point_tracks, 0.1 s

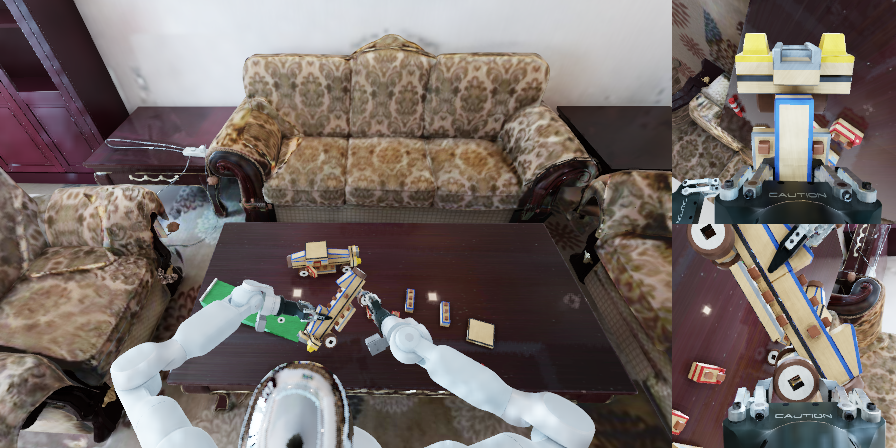R 104 257 1166, -29 -21 93, -34 -89 -31, 51. L -27 324 1203, 89 27 35, -30 -21 93, 31. Camera 1262, -3 -70 -71
0: (380.9, 315.5, 1.054)
1: (369.6, 307.8, 1.177)
2: (362.9, 290.7, 1.155)
10: (296.4, 309.5, 1.160)
11: (326.3, 312.5, 1.226)
12: (330.4, 319.2, 1.179)

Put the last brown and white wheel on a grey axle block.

0: (380.8, 314.8, 1.057)
1: (367.6, 302.3, 1.173)
2: (364.7, 295.0, 1.164)
10: (296.5, 309.5, 1.160)
11: (327.5, 314.5, 1.212)
12: (329.1, 317.1, 1.193)
